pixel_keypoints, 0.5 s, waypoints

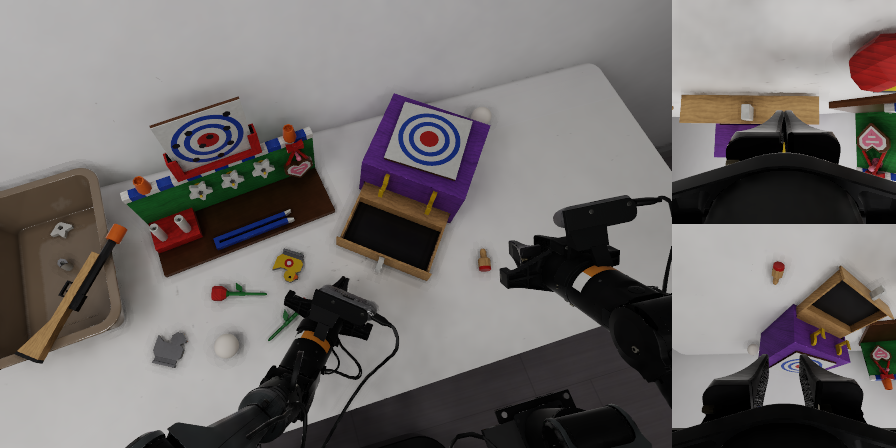R 266 31 596, -12 -29 95, -98 20 -7, 30. L 12 105 736, 35 -54 76, -92 -36 16, 0. Camera 767, 0 -39 -92

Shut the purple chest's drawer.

R767617485727559490692566493 L496654536515573525526580526
